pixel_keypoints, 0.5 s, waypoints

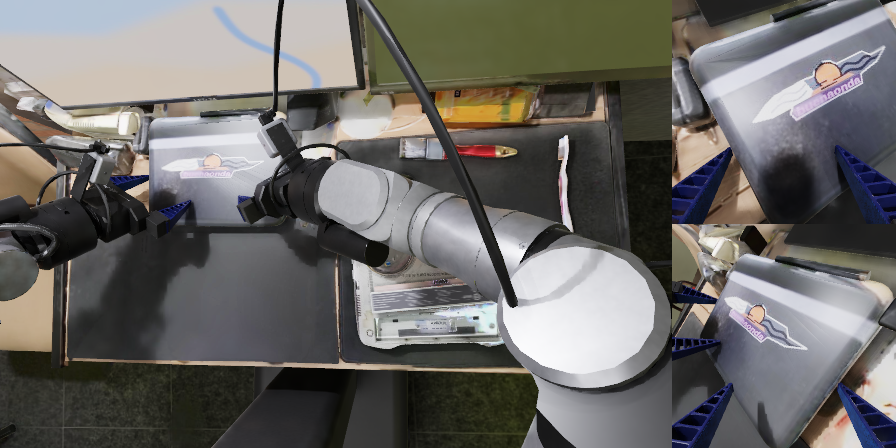R -117 -70 675, -59 -21 78, 74 -51 43, 103. L -310 -62 720, 51 -43 74, 83 46 -31, 103. Camera 710, -14 -7 -99

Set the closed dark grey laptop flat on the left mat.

R459464487392475485448424487 L272497482361477476315430480
